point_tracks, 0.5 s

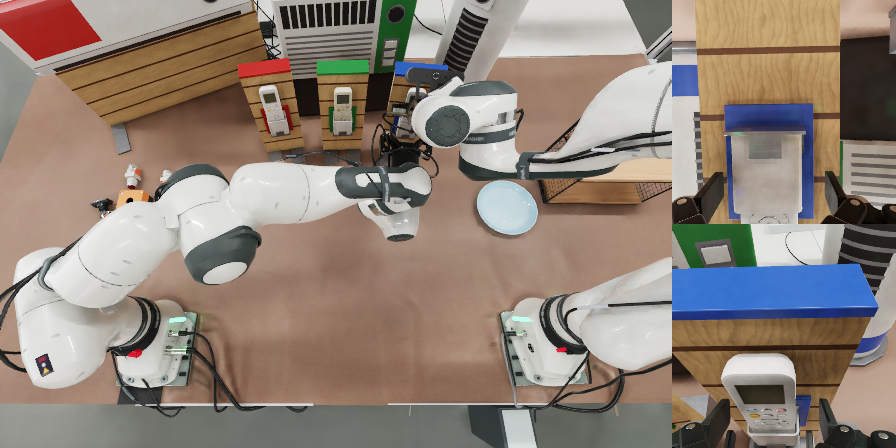R 214 -310 844, 9 -41 91, 99 11 -5, 76. L 205 -284 917, 11 -90 42, -99 -10 4, 84. Camera 929, -1 -36 -93
0: (422.5, 113.1, 0.735)
1: (397.8, 107.4, 0.846)
2: (433.4, 110.7, 0.841)
10: (405.2, 160.6, 0.867)
11: (388.2, 125.4, 0.919)
12: (423.8, 128.6, 0.915)

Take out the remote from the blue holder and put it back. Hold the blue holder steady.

0: (420.0, 111.2, 0.740)
1: (395.6, 105.6, 0.851)
2: (431.2, 109.0, 0.846)
10: (406.5, 160.6, 0.872)
11: (389.4, 125.5, 0.923)
12: (424.9, 128.6, 0.918)
